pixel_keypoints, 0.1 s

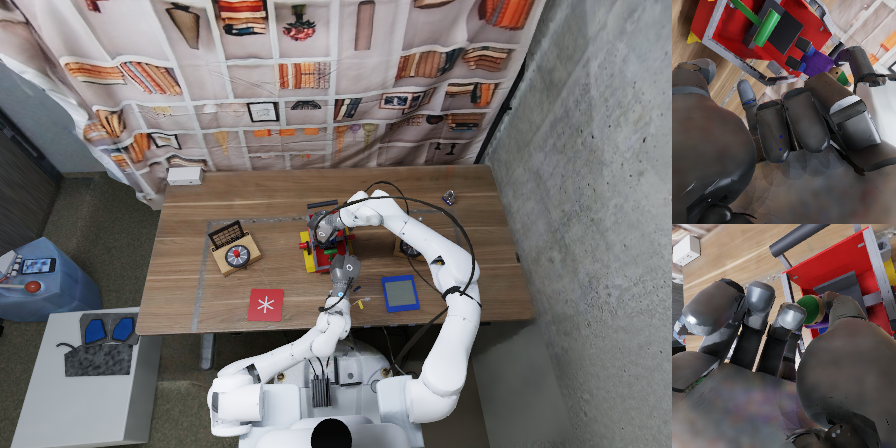R -35 2 1384, -4 -32 95, 93 -37 -8, 25, tips -47 -142 238, -48 -181 239, -11 -127 173, 11 -126 167, 23 -134 140. L 37 154 1361, -29 6 96, 6 -100 8, 25, tips -72 147 219, -70 181 220, -32 149 128, -13 151 125, 2 165 111. Camera 1419, 0 -51 -86

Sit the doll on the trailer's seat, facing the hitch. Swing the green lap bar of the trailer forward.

R495515521490500519495497521t500500500i500500500m500500500 L522569500511554500510578500t500500500i500500500m500500500l500500500
